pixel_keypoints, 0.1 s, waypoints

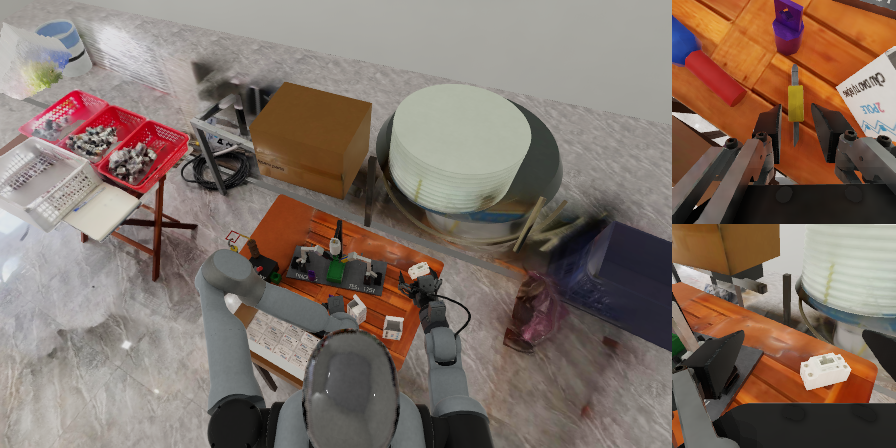R 264 152 1344, -11 -63 77, 99 -12 5, 98. L 1 325 1369, -4 12 99, 99 -11 5, 29. Camera 1338, -2 -57 -82

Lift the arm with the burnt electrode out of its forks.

L501645482508638484490640484
